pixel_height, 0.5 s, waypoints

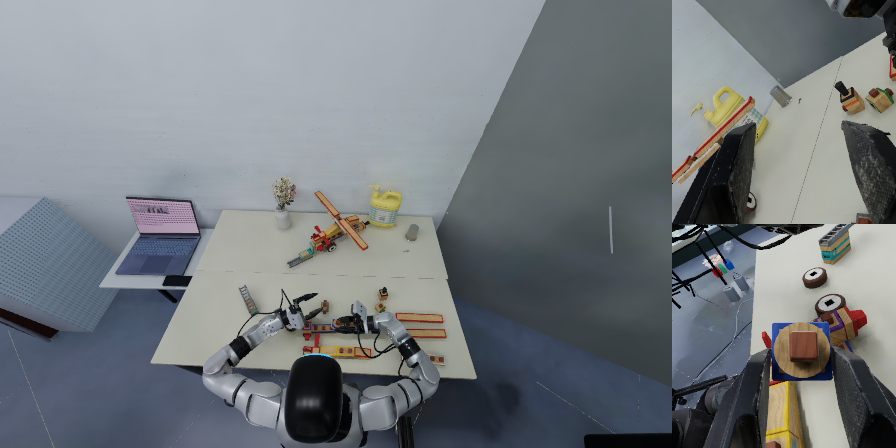R 3 921 308, -96 27 2, 12 36 92, 30. L -70 856 367, 89 0 46, 34 68 -65, 50. Camera 1066, 0 76 65, 100 1 0

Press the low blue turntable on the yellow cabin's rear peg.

R341338114521487464470 L317302209500500500501
